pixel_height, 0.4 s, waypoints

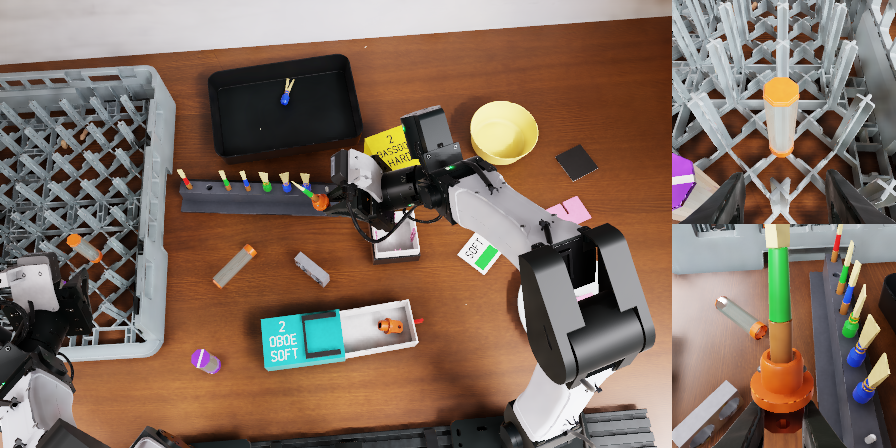R -16 787 337, -88 48 0, 0 1 100, 19. L -411 806 227, -6 53 84, 100 -3 8, 39. Camera 915, -1 93 36, 100 1 0

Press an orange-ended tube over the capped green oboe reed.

R332205127500500500496 L066266118504502504499
